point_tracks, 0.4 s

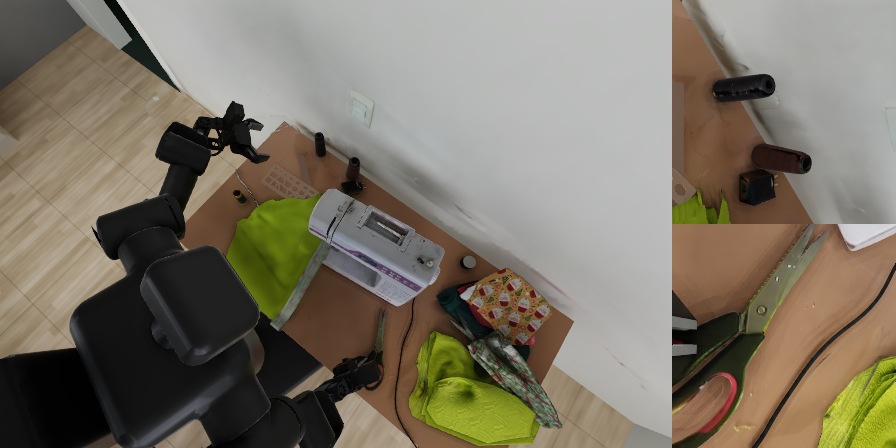R 85 433 962, 50 0 86, 45 86 -26, 11. L -216 -261 1002, 78 -1 62, 25 92 -30, 107. Camera 1080, 0 -29 -96
0: (344.9, 380.2, 0.858)
1: (361.0, 358.7, 0.966)
2: (365.6, 368.3, 0.958)
10: (232.3, 137.3, 0.927)
11: (272.8, 160.2, 0.983)
12: (265.6, 127.0, 1.020)

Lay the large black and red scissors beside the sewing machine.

0: (344.2, 379.2, 0.872)
1: (359.1, 355.9, 0.982)
2: (365.6, 369.4, 0.971)
